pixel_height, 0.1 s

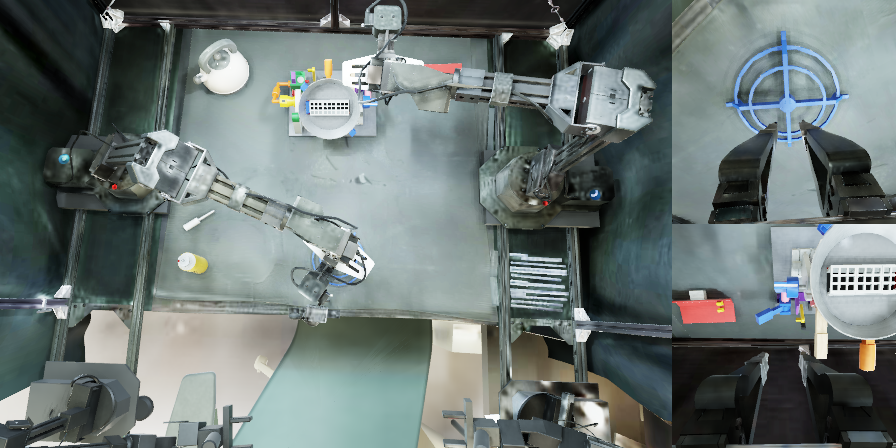R 89 807 467, -1 85 53, -100 -1 0, 28. L 16 955 110, 0 100 0, -84 0 55, 19. Camera 1016, 0 98 18, 100 0 0

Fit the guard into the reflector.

R377075210500500500499 L344249061500499500499
